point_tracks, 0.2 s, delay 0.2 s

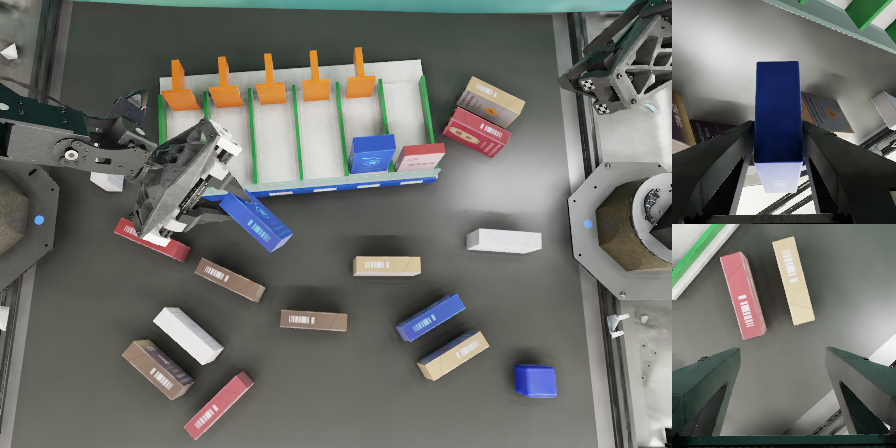R 278 -183 522, -36 -11 93, 67 -72 18, 44. L -128 -25 582, 56 27 78, 65 -73 -22, 20. Camera 677, 4 -21 -98
0: (694.2, 33.7, 0.411)
1: (563.5, 81.6, 0.516)
2: (595.8, 45.0, 0.528)
10: (152.6, 170.7, 0.488)
11: (244.8, 192.9, 0.578)
12: (226.1, 216.0, 0.586)

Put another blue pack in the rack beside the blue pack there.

0: (694.1, 33.8, 0.411)
1: (563.6, 81.5, 0.516)
2: (595.7, 45.4, 0.528)
10: (165.9, 146.9, 0.461)
11: (270.5, 163.9, 0.536)
12: (256.6, 172.3, 0.554)
